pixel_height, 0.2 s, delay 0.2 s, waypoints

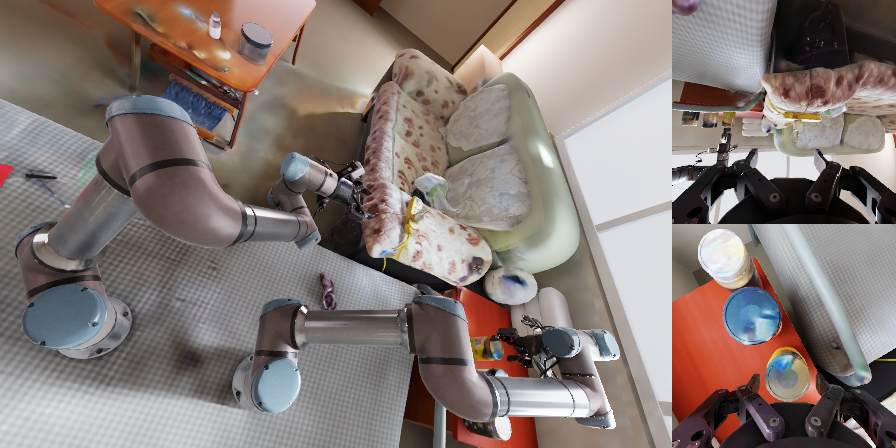R 1007 674 34, 1 100 0, -71 0 71, 87. L 445 617 455, 98 21 -2, 3 0 100, 87. Camera 801, 40 79 46, 89 -45 0

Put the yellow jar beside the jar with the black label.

R507348158500500501501 L371205184500499500501
